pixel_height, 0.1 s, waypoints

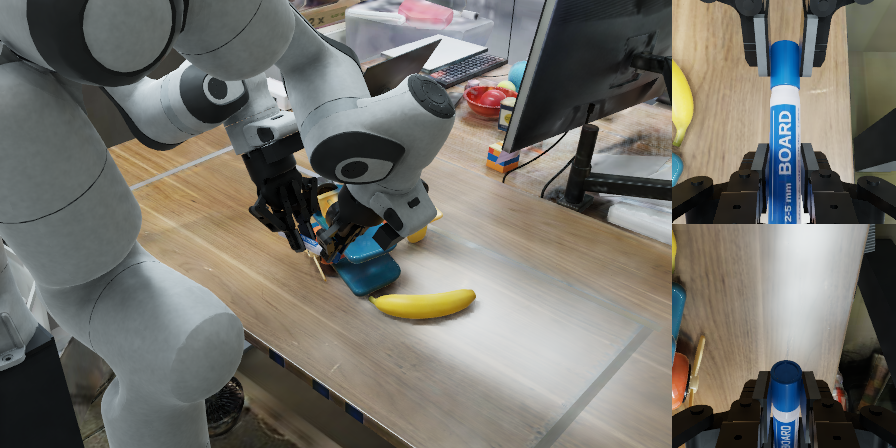R -2 612 894, -35 88 32, -68 0 -73, 16. L -54 624 942, 37 86 -34, -67 -1 -74, 16. Camera 800, 0 54 84, 100 0 0

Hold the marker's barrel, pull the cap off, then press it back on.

R335248187501500501484 L302238176500500500540
